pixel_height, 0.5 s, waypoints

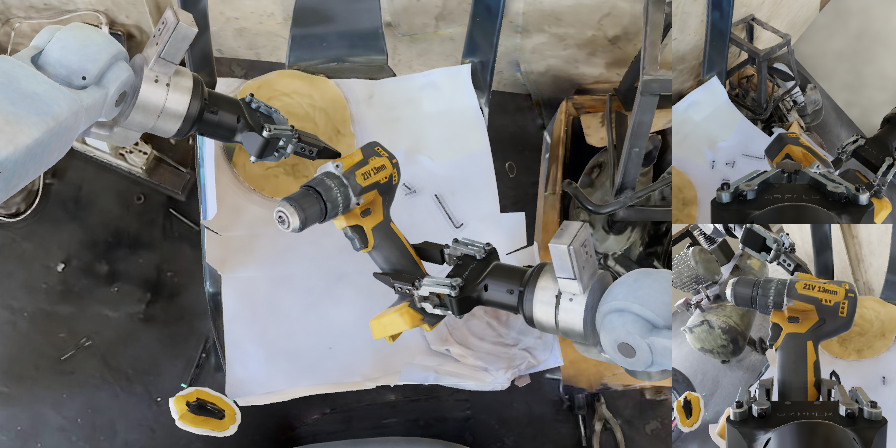R 65 1138 246, -80 52 30, 55 45 70, 49. L -2 1095 361, 84 53 -11, 29 -62 -73, 0. Camera 1291, 0 97 25, 100 0 0

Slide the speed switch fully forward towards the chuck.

R395258154501501500457 L295152231500501500500
